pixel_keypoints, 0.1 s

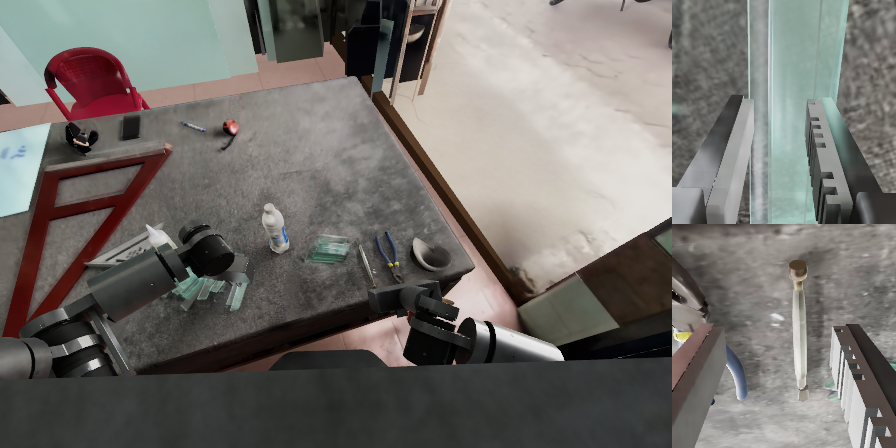R 140 176 768, -11 13 99, -98 15 -13, 30. L -293 173 845, -1 53 85, 99 10 -5, 16. Base. Camera 849, 2 -55 -83

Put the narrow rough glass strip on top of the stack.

R568607500562597501543602499 L390568506406592506399591505
